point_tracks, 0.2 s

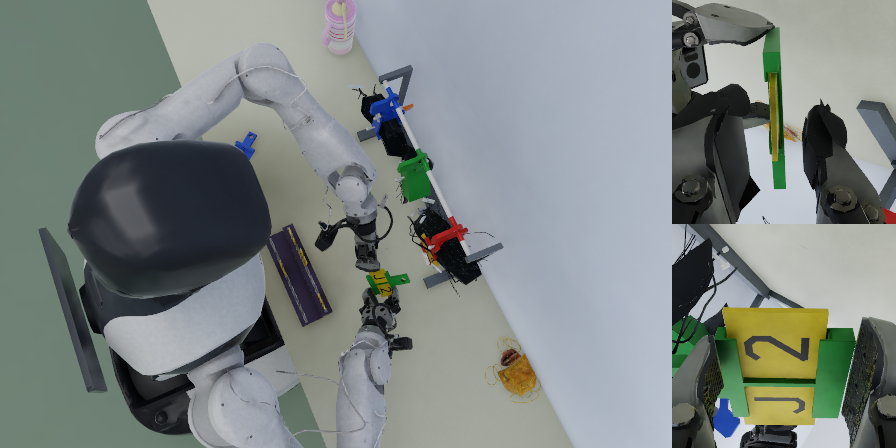R 128 180 1237, 27 -57 78, -86 22 46, 60. L 90 104 1207, 17 82 55, 27 -58 77, 22. Camera 1330, 1 -25 -97
0: (375.2, 325.5, 1.144)
1: (398.4, 289.6, 1.218)
2: (371.0, 294.4, 1.255)
10: (364.3, 226.3, 1.141)
11: (372.6, 259.0, 1.223)
12: (369.0, 269.6, 1.190)

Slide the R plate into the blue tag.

0: (375.4, 326.6, 1.146)
1: (391.6, 292.3, 1.230)
2: (378.1, 294.6, 1.249)
10: (353.7, 222.6, 1.131)
11: (362.1, 250.9, 1.226)
12: (357.4, 265.6, 1.187)
